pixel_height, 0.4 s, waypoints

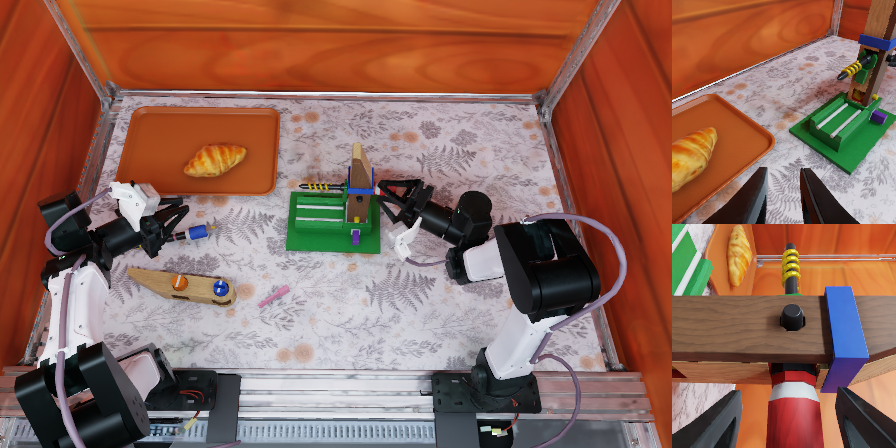R 117 802 505, -85 4 53, -4 -100 2, 53. L -263 746 434, 72 25 65, 67 0 -74, 16. Camera 957, 2 88 48, 100 -3 0

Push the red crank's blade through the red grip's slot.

R404202155496506504494 L180207211500500500499
